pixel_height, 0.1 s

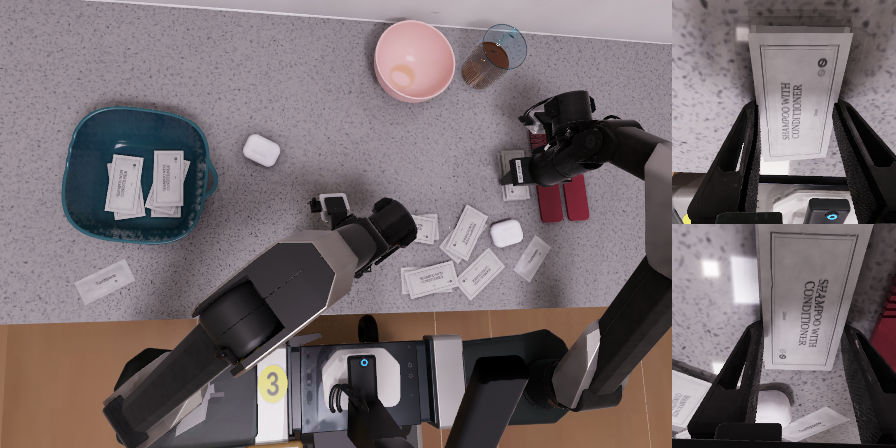R 501 835 213, -1 100 0, 100 1 10, 46. L 142 839 54, 0 100 -1, 99 0 10, 46. Camera 857, 18 97 14, 98 -18 0

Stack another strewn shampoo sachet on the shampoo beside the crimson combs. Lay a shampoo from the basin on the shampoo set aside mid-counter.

R519180022500500500478 L329263018500500500478
